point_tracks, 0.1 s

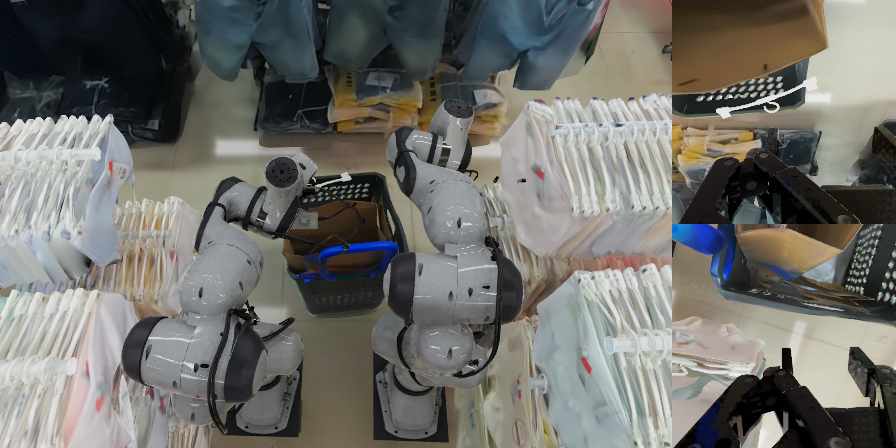R 229 -100 1341, -12 45 89, -34 -86 39, 48. L -131 -77 1317, -6 9 99, -100 4 -7, 74. Camera 1983, -1 -48 -88
0: (429.4, 165.1, 1.235)
1: (421.8, 198.8, 1.328)
2: (412.0, 178.8, 1.354)
10: (287.2, 189.3, 1.197)
11: (272.0, 196.8, 1.313)
12: (305.9, 195.7, 1.320)

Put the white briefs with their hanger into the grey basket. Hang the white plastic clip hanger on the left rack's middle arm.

0: (422.3, 162.2, 1.266)
1: (413.4, 195.8, 1.357)
2: (403.8, 176.5, 1.384)
10: (279.8, 189.9, 1.184)
11: (262.6, 199.0, 1.296)
12: (297.0, 194.8, 1.308)
